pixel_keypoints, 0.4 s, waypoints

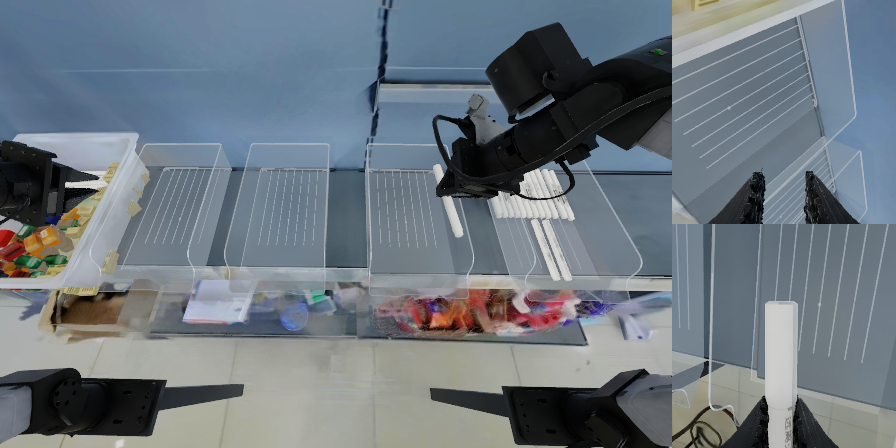R 180 -56 456, -34 26 90, 94 14 32, 12. L -403 -65 450, 11 -16 98, 29 -94 -18, 22. Camera 560, -1 -49 -87

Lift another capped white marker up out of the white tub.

R773420509698469533709469511 L143411670208411634208442620
